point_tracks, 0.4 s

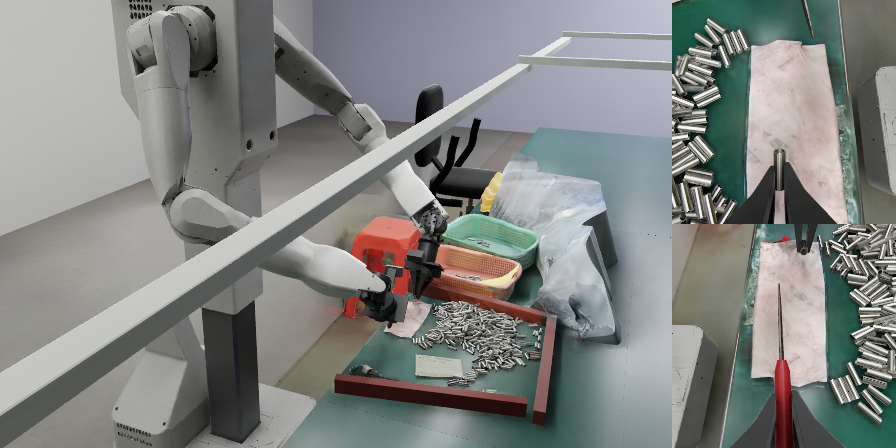R 144 231 1683, 27 39 88, 93 13 -34, 10. L 221 194 1818, -26 94 -23, -90 -15 41, 6. Base. Camera 873, 0 -94 -34
0: (383.1, 301.7, 1.577)
1: (387.2, 314.2, 1.688)
2: (398.4, 316.3, 1.678)
10: (426.7, 253.3, 1.845)
11: (412.4, 294.0, 1.823)
12: (421.3, 295.8, 1.812)
base: (0.000, 0.000, 0.000)

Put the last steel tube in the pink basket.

0: (387.4, 299.3, 1.593)
1: (393.6, 312.9, 1.702)
2: (401.2, 314.2, 1.694)
10: (426.1, 252.2, 1.850)
11: (413.5, 292.9, 1.820)
12: (420.5, 294.1, 1.812)
